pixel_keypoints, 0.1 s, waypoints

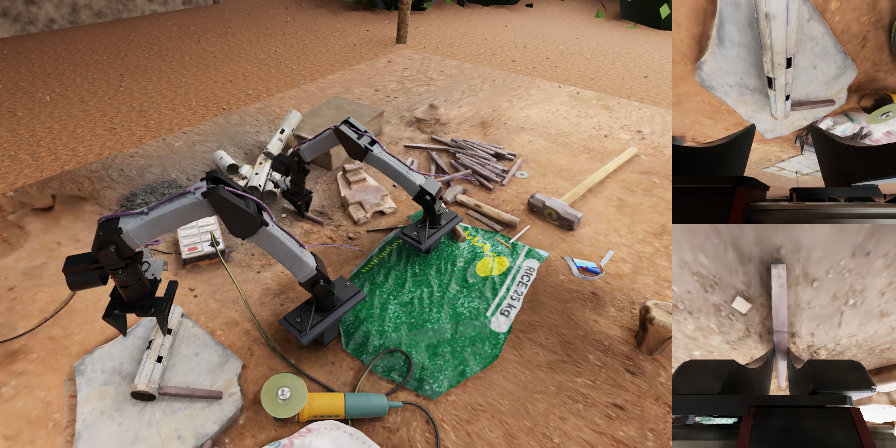R -127 -41 1607, -12 73 67, 59 -50 64, 18. L -432 237 940, 0 73 69, 100 -1 0, 86. Camera 966, 0 -79 -61

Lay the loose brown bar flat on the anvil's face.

R468437489465477492468473485 L290599497333649498283648496
